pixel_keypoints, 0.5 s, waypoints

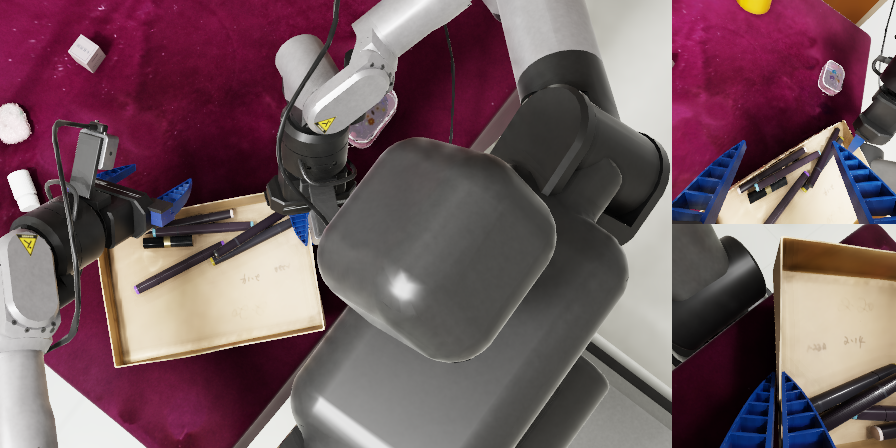R -39 16 1425, -5 67 74, -97 15 -20, 6. L -237 -57 1311, 48 -41 78, 88 23 -42, 89. Camera 1492, 0 -15 -99

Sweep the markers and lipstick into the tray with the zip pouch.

R449486494445569494431568495 L262490500356450499289423501
